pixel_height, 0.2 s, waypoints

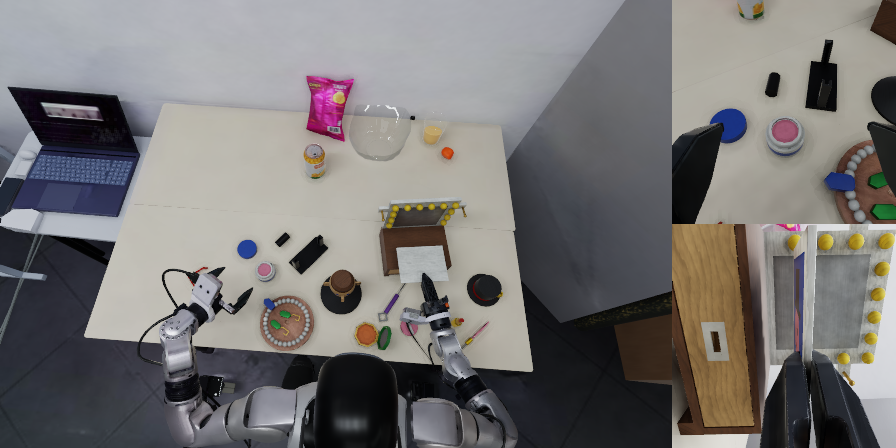R 240 896 244, -23 -1 97, 0 -100 -1, 3. L -228 828 218, 52 43 74, 82 0 -58, 83. Camera 1001, 1 92 40, 100 -1 0

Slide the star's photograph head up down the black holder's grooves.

R423278111498494502497 L238280175505505501461
